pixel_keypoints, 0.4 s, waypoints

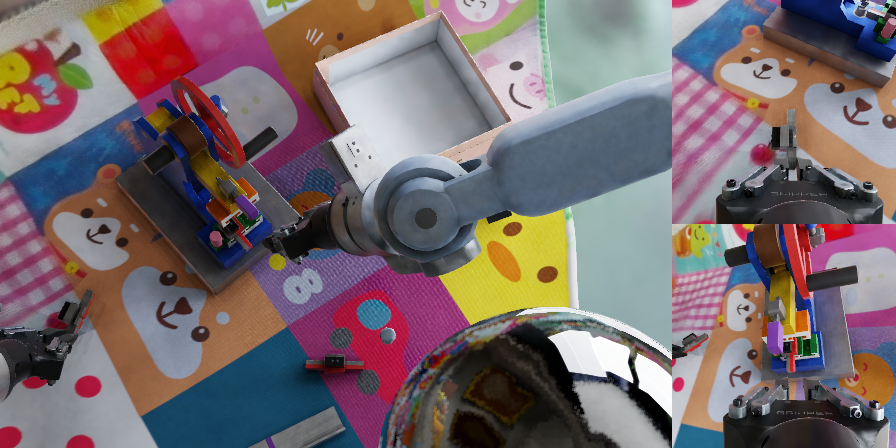R -73 18 1074, -52 12 85, 72 -46 51, 17. L -322 135 1115, 20 -9 97, 93 31 -16, 10. Camera 1113, 0 -39 -92

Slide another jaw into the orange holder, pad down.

R590471505494508472510503480 L211762429290693423276692427
